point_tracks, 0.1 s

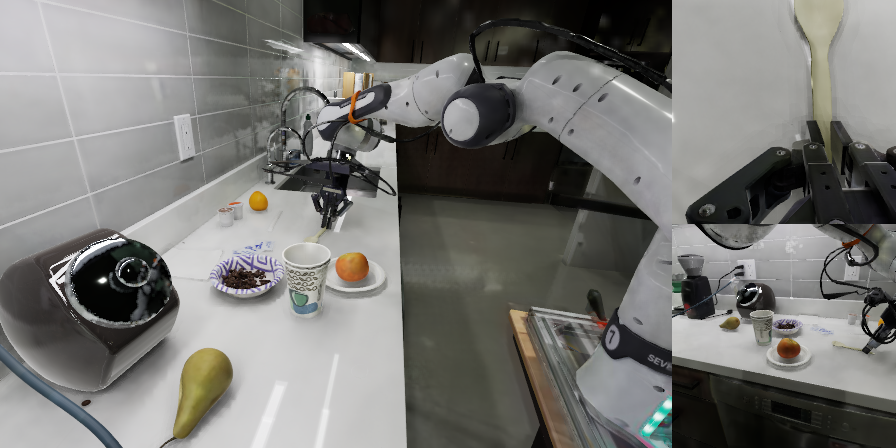R -28 2 1008, -21 98 1, -91 -20 36, 14. Camera 422, 4 -92 -40
0: (334.9, 185.5, 1.007)
1: (331.7, 225.7, 1.001)
2: (321.5, 223.5, 1.014)

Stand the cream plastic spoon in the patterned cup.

0: (335.2, 184.3, 1.004)
1: (330.3, 224.3, 1.001)
2: (324.2, 223.0, 1.009)
